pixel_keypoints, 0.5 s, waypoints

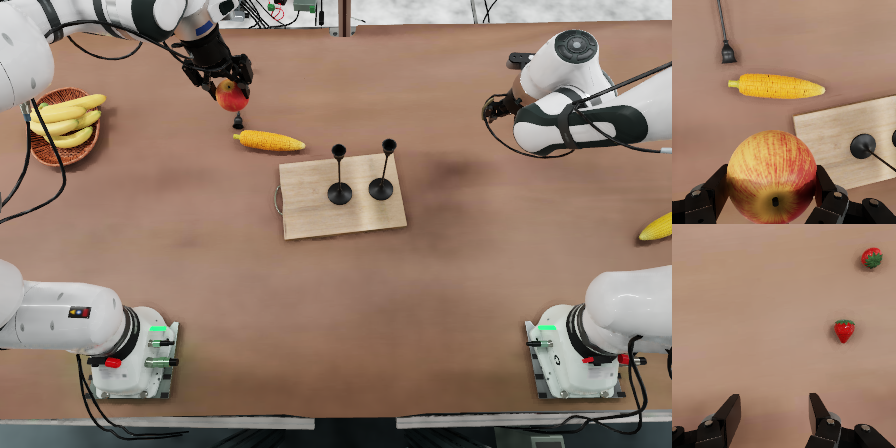R 434 -272 1039, 6 9 99, 100 6 -7, 60. L -236 -293 907, 15 42 89, 98 1 -17, 70. Camera 1030, -2 -36 -93

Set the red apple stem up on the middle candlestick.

R711280566675322553706324555 L462282415489347422466350419
